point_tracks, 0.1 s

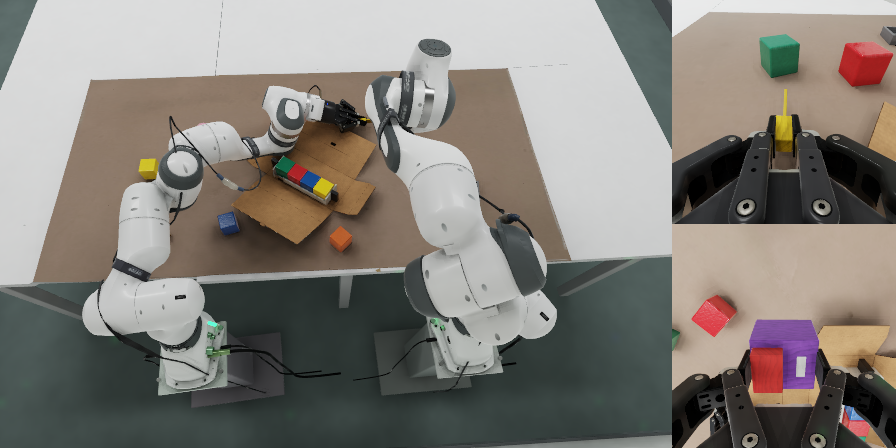R 182 -227 1119, -4 40 91, -53 77 -36, 58. L 93 -359 1369, 93 13 35, 4 89 -45, 16. Camera 1111, 1 -43 -90
0: (408.4, 117.1, 1.009)
1: (406.0, 135.1, 1.133)
2: (393.1, 154.2, 1.105)
10: (330.6, 113.1, 1.328)
11: (363.0, 125.2, 1.361)
12: (362.3, 117.1, 1.378)

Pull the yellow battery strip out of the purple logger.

0: (408.4, 117.1, 1.009)
1: (402.7, 139.9, 1.126)
2: (396.5, 149.1, 1.112)
10: (330.6, 114.8, 1.340)
11: (362.5, 124.4, 1.378)
12: (362.1, 119.9, 1.387)
